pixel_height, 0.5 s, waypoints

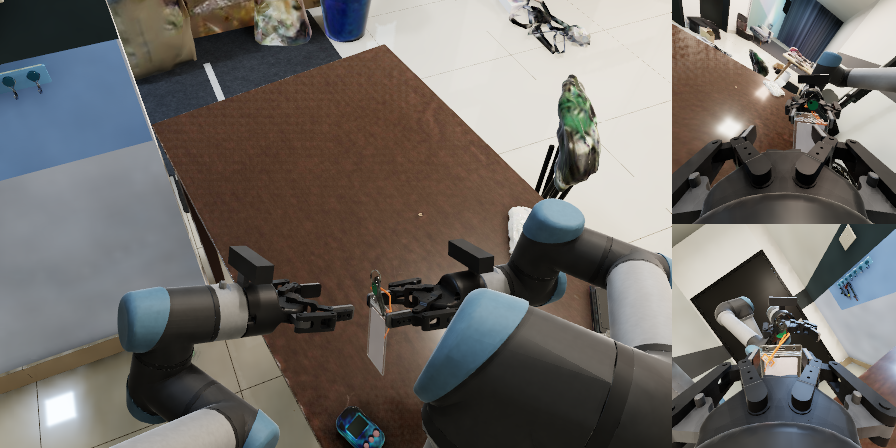R 73 720 398, -95 -16 -27, -31 56 77, 63. L -6 723 415, 83 44 35, 54 -48 -69, 85. Camera 967, 0 79 61, 100 0 0

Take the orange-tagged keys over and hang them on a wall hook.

R385309247500500500460 L359336223506515473500
